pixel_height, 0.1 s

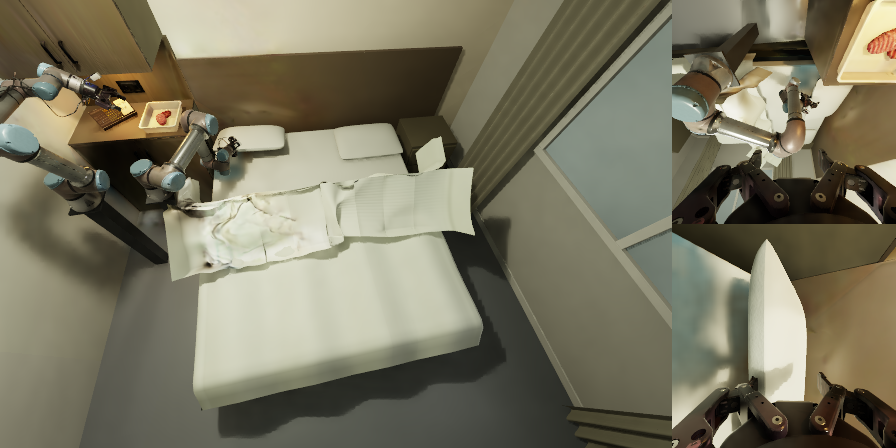R -743 1536 1644, 2 47 88, -6 -88 47, 87. L -1133 963 1315, 78 62 11, -14 1 99, 88. Camera 1695, 4 86 51, 100 -4 0

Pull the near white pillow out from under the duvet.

R236141183500500500501 L124104732
